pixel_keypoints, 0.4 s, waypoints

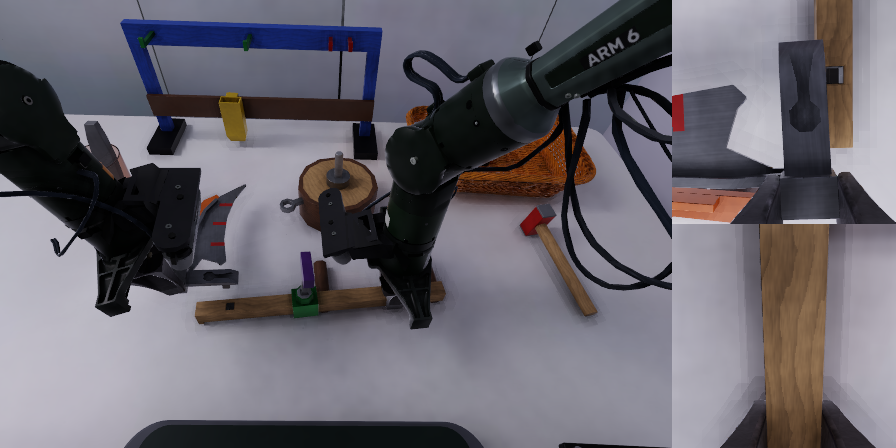R 74 91 480, -3 68 73, -12 -73 67, 20. L -188 59 424, 25 63 74, 15 73 -67, 24. Camera 439, 3 -65 -76

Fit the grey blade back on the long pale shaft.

R568514501555614514551595486 L265473500339586519341565482
